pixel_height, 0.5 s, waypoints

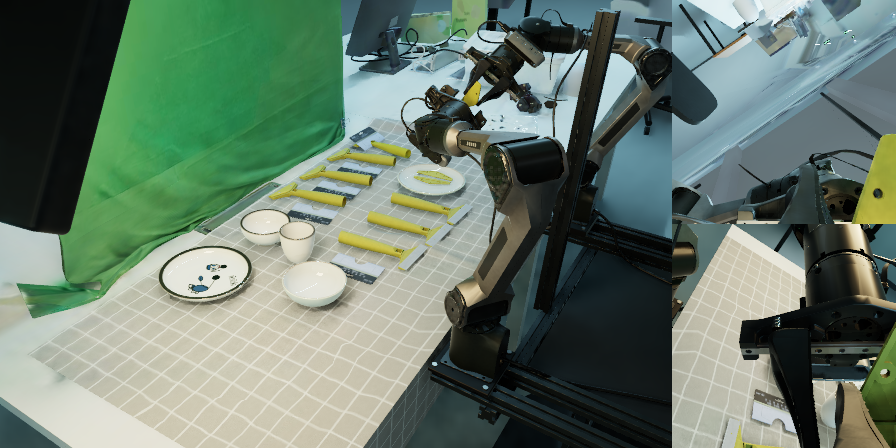R 277 396 1159, -62 34 -71, -74 -55 39, 28. L 259 425 1168, 43 8 90, -72 -57 39, 56. Camera 746, 0 52 86, 100 0 0

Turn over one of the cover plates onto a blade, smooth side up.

R477090356500500502494 L465104324500501499501
